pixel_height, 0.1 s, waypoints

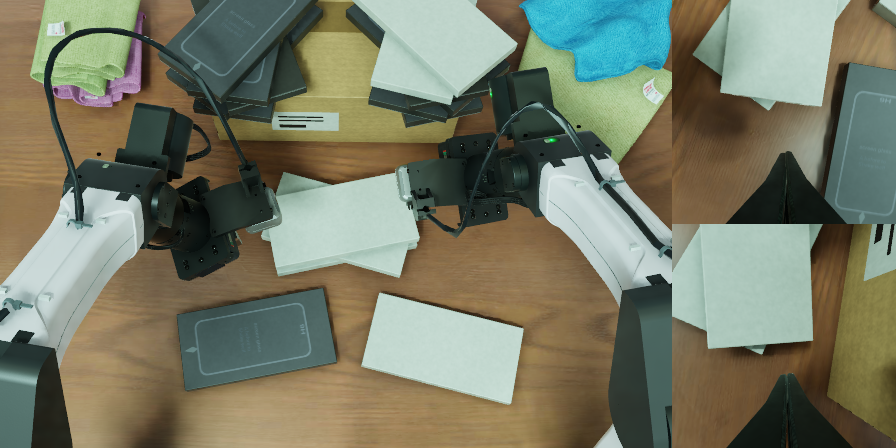R 123 814 349, -46 85 26, -15 -36 92, 0. L -128 814 277, 37 92 12, 33 -2 -94, 0. Camera 904, 0 94 35, 100 0 0

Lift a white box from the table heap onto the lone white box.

R431182082503493503500 L245237084503514495500
